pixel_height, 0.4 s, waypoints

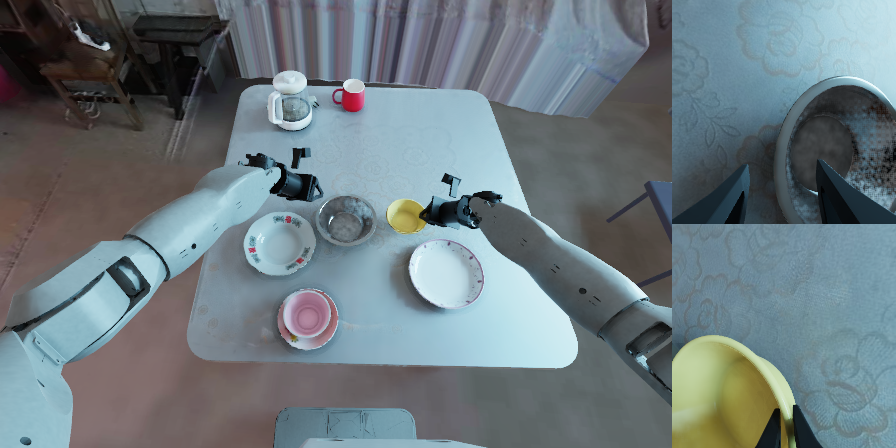R 266 800 493, -42 81 41, 89 46 0, 7. L -46 763 536, 54 79 28, 82 -43 -39, 41. Base. Head 0 60. Camera 866, 2 87 50, 100 -2 0

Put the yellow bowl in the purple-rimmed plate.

R446227093500500500493 L314194103500500500501
